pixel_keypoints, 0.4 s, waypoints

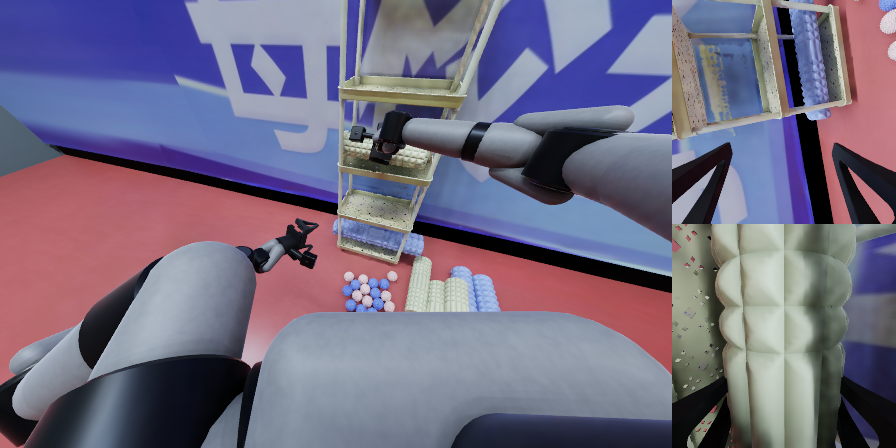R 157 -263 662, 7 -13 99, 25 -96 -15, 73. L -82 43 657, 66 -20 73, -27 84 47, 90. Base. Camera 879, 0 -70 -72

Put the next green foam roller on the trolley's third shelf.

R555376520543410508548389529 L447533500473538503480497496 B500500500
